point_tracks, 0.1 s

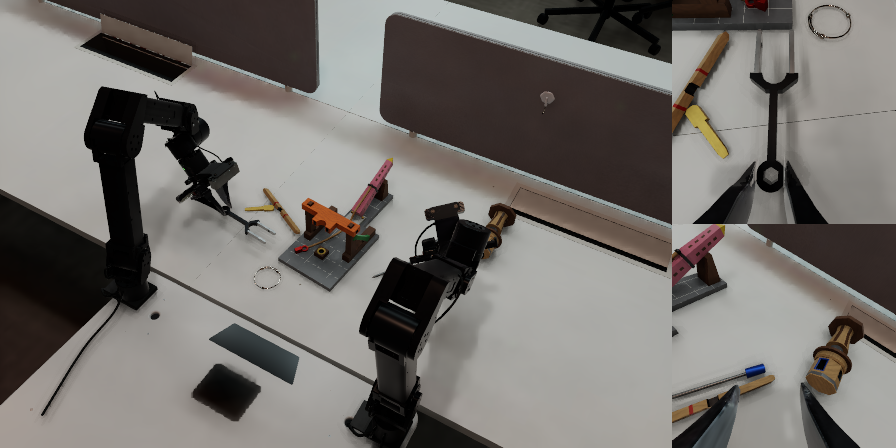R 236 35 1336, 7 -28 96, 97 -21 -13, 46. L -259 -40 1489, 51 80 31, -61 59 -53, 22. Camera 1125, 0 -67 -74
0: (456.0, 260.2, 1.221)
1: (434.0, 244.2, 1.340)
2: (465.8, 237.7, 1.331)
10: (194.2, 163.5, 1.452)
11: (217.8, 212.0, 1.477)
12: (230.5, 201.6, 1.500)

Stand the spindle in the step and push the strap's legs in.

0: (464.2, 248.6, 1.240)
1: (448.6, 238.3, 1.364)
2: (484.9, 241.9, 1.347)
10: (194.2, 163.6, 1.452)
11: (221.1, 209.2, 1.483)
12: (227.2, 204.3, 1.494)
